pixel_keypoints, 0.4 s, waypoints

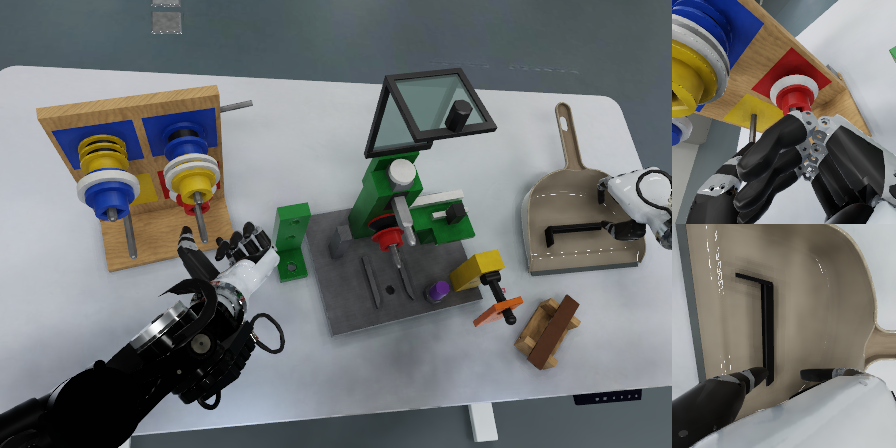R 466 -21 873, -25 16 96, -11 -98 13, 29, tips -33 99 196, -38 152 215, -44 110 161, -64 116 153, -85 122 146. L -177 19 670, -68 -45 58, 53 24 81, 52, tips 39 99 193, 42 182 205, 46 120 151, 68 124 144, 89 128 137. Camera 762, 18 -40 -90

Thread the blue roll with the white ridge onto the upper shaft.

R824461500767505500762460500t500501500i500500500 L424638457390570468346554459t500501500i500499500l500500500
